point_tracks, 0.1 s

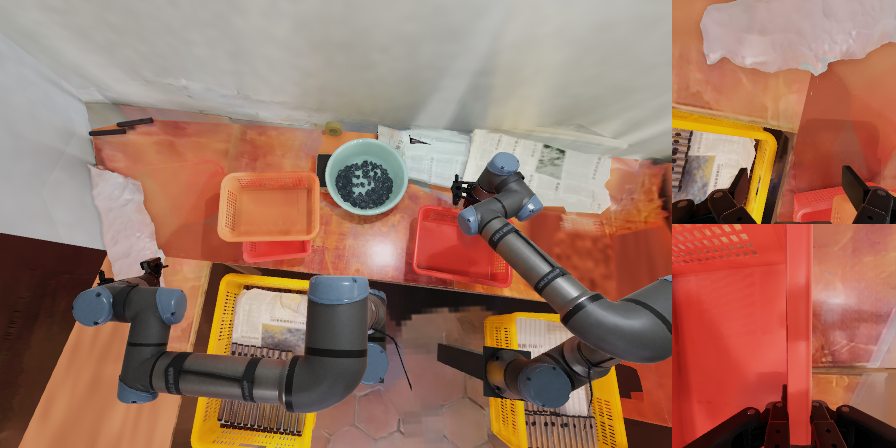R 461 -19 1196, -4 49 87, 17 -86 48, 12. L -491 168 962, -3 1 100, -13 -99 1, 88. Camera 1231, 0 -27 -96
0: (476.9, 200.5, 1.091)
1: (463.4, 222.5, 1.188)
2: (463.2, 214.9, 1.204)
10: (145.1, 289.6, 0.842)
11: (165.1, 263.5, 0.963)
12: (169.8, 300.2, 0.962)

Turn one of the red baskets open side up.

0: (476.3, 199.4, 1.097)
1: (463.0, 220.5, 1.196)
2: (462.8, 215.8, 1.206)
10: (145.1, 289.6, 0.842)
11: (165.0, 263.5, 0.963)
12: (169.9, 300.2, 0.962)
